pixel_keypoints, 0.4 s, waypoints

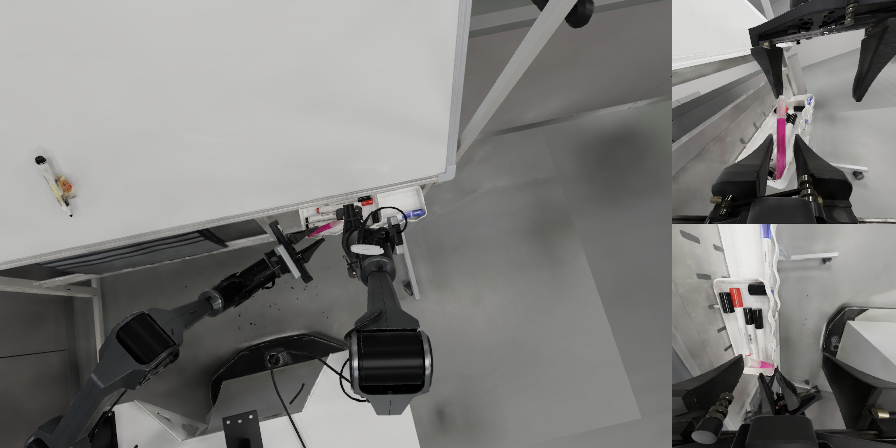R 32 38 943, -16 1 99, 20 98 2, 99. L -47 28 979, 80 -53 28, 49 85 18, 25. Camera 831, -1 -22 -98

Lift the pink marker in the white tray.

R526528504510489505520566502 L437560498485530499475506499
